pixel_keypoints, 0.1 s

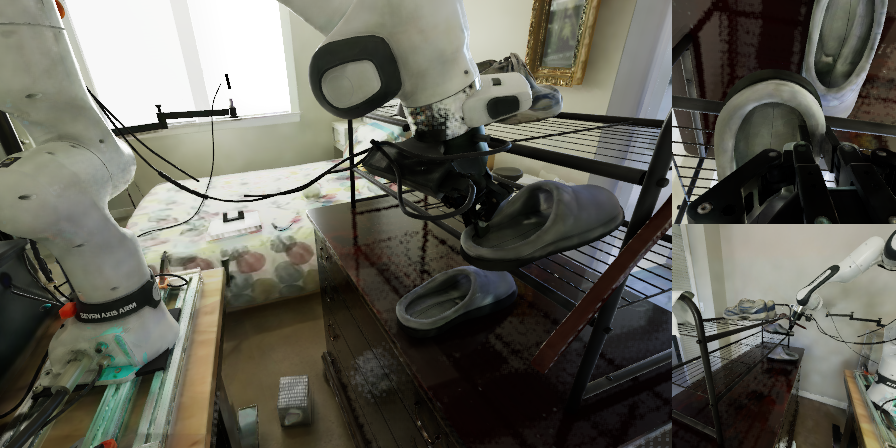R 210 3 490, 43 74 52, -46 -32 83, 15. Camera 427, -7 -91 -42

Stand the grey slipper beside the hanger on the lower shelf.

R634414531654514545643507518
